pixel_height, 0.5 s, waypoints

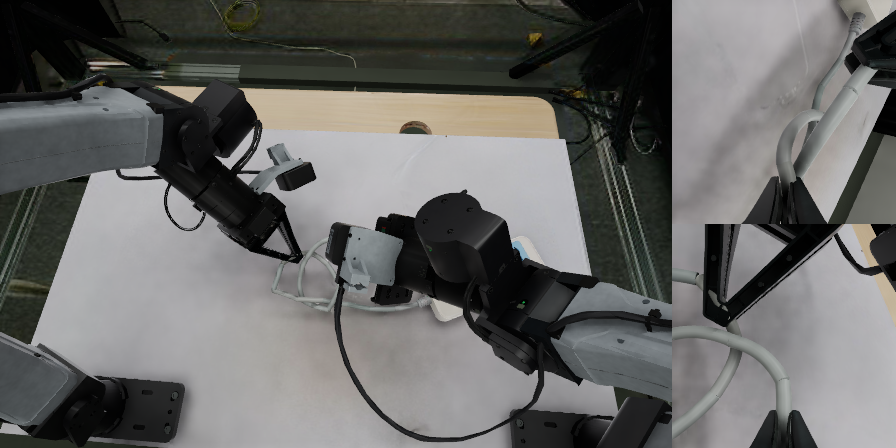R 3 473 165, -72 54 44, 21 -43 88, 6. L -74 486 158, 63 67 -40, 51 -74 -44, 6. Camera 558, -3 93 38, 100 3 0

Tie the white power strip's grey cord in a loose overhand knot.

R356216075483509518494 L286270067487525485494
